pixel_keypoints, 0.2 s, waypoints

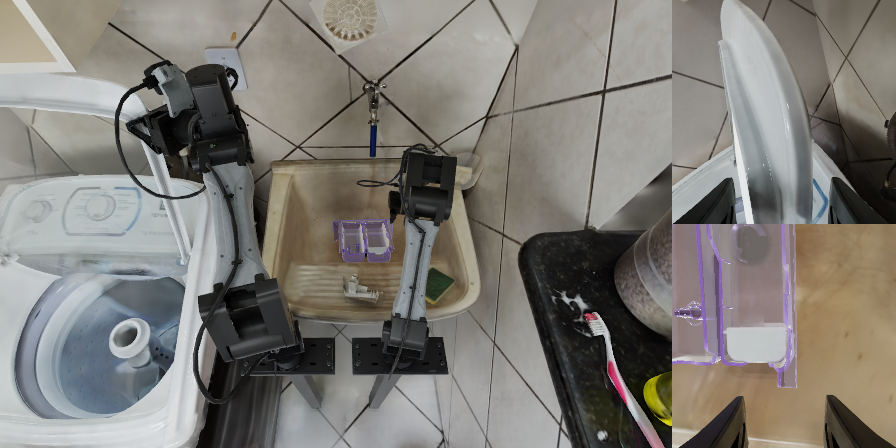R 192 -12 1101, -16 62 76, 99 15 8, 40. L -339 -180 630, -94 -18 28, 34 -59 73, 46. Camera 511, -3 -54 -84

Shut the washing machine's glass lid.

R568466563548499562563502562 L352378444301346426278380441
